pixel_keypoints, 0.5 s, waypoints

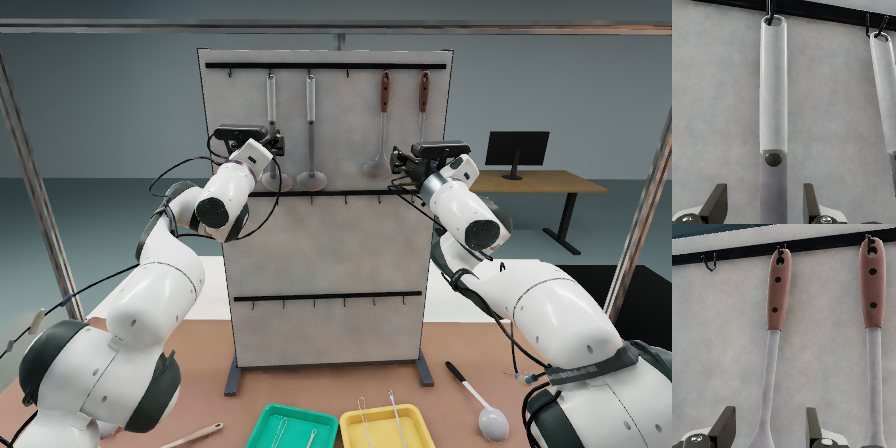R 176 -190 960, -27 -61 75, 96 -10 27, 48. L -183 -244 1014, 19 -64 74, 98 8 -18, 51. Camera 1057, 0 -92 -38

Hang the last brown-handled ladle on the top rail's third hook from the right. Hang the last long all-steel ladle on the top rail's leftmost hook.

R603448492567411492593408494 L414406476443372479416370479
